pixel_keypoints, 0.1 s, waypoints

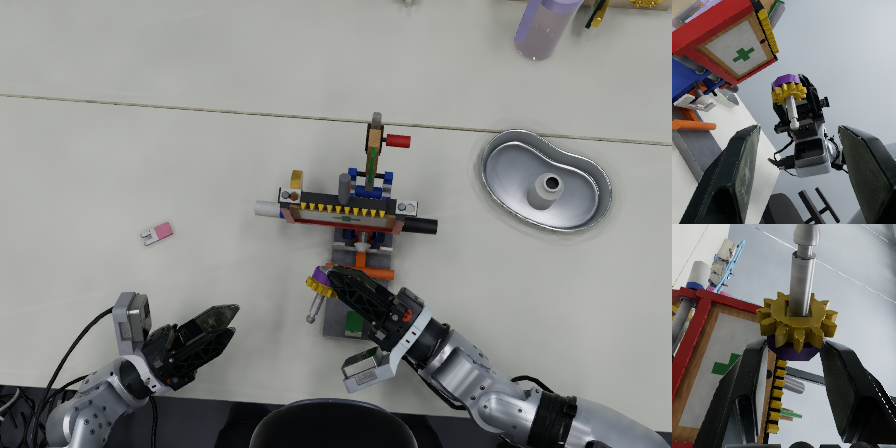R 3 55 786, -80 -60 8, -17 10 -98, 31. L -117 107 796, 84 -52 -16, 4 34 -94, 49. Camera 925, 0 -29 -96

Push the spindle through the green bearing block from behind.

R607642502519563525513561566 L254674483353627514349577500
